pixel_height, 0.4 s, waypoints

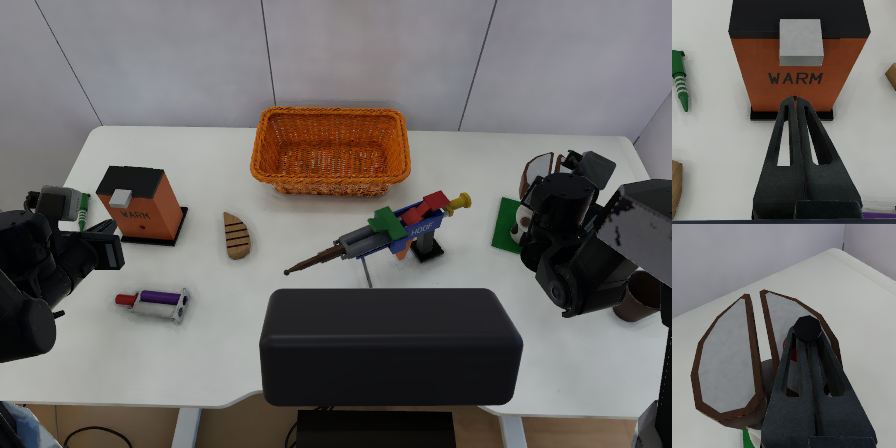R 372 541 482, 52 18 83, 84 9 -54, 5. L -351 572 418, 8 43 90, 100 1 -9, 4. Camera 694, 0 80 59, 100 0 0

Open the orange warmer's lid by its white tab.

R568162204501500502495 L118208128499500498499
